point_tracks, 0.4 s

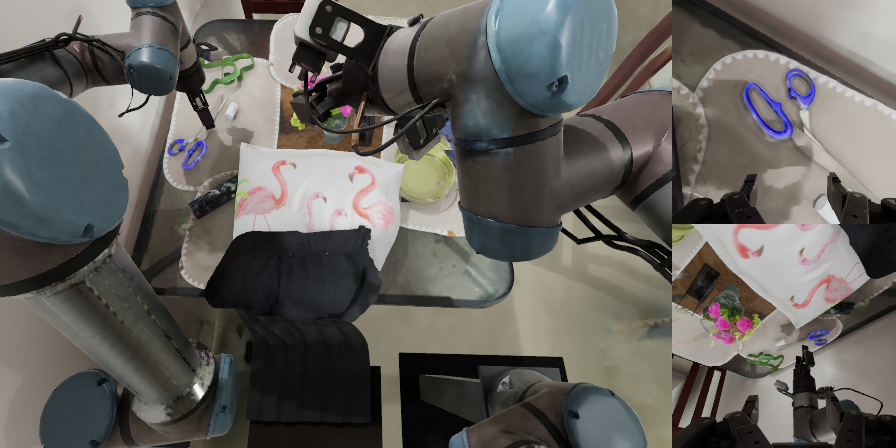R -24 -185 451, -52 -26 81, -73 63 -26, 64. L -324 -270 834, -5 37 93, -45 -84 31, 64. Camera 760, 0 -39 -92
0: (373.1, 78.1, 0.354)
1: (340.9, 70.2, 0.462)
2: (294.6, 103.2, 0.440)
10: (187.8, 78.1, 0.723)
11: (199.8, 103.0, 0.847)
12: (211.0, 128.0, 0.821)

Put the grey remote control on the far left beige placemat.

0: (373.1, 78.2, 0.354)
1: (341.0, 70.2, 0.462)
2: (294.5, 103.3, 0.440)
10: (185.9, 149.5, 0.696)
11: (197.7, 167.3, 0.820)
12: (215.2, 191.2, 0.794)
